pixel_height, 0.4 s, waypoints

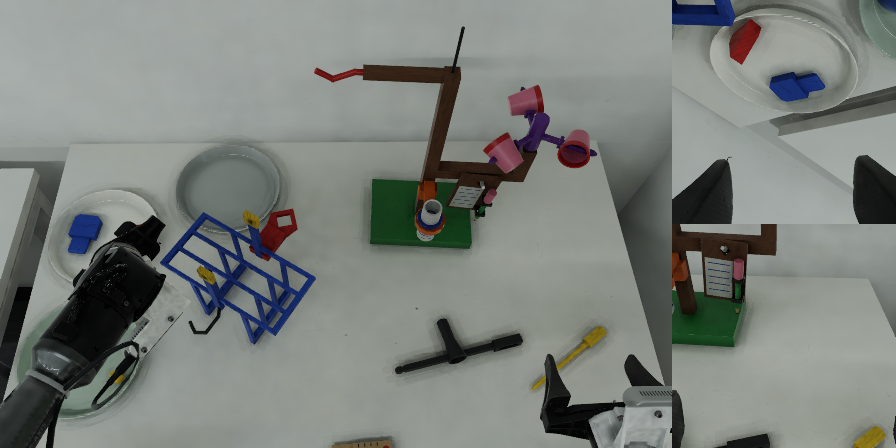R 300 699 204, 2 34 94, 100 -2 -1, 87. L -284 697 346, -37 78 50, -62 20 -76, 48. Camera 912, 0 87 50, 100 0 0

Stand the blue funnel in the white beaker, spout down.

R591369213500500500501 L109283153481483488501
